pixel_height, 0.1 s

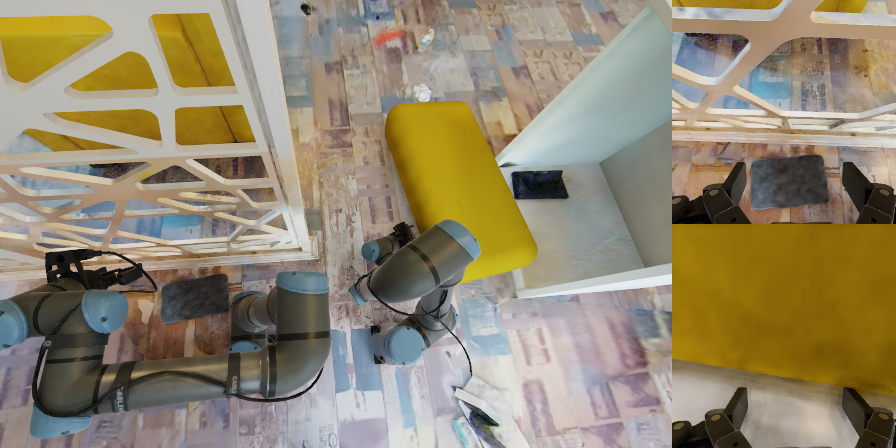R 400 1205 382, 78 51 36, 43 -1 -91, 87. L -533 790 151, -3 87 49, 99 -3 11, 87. Camera 1217, 3 94 34, 100 -4 0

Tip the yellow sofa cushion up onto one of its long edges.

R418236011500500500501 L124268427500500500501
